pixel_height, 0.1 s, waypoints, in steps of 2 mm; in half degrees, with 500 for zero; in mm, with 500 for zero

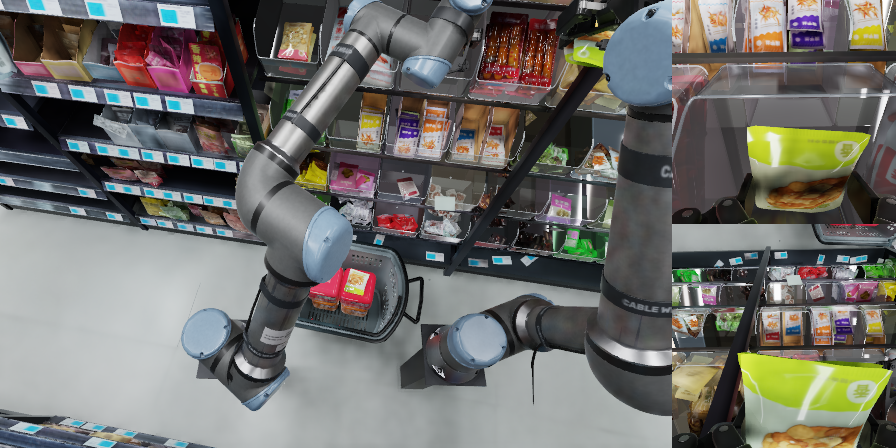R 391 388 519, 7 88 48, -99 -1 17, 77. L 251 600 806, 11 79 61, -99 0 17, 75. Camera 1775, -1 88 47, 100 1 0

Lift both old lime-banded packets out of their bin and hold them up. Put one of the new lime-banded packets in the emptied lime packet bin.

R589045694500500500499 L440045577504500500499
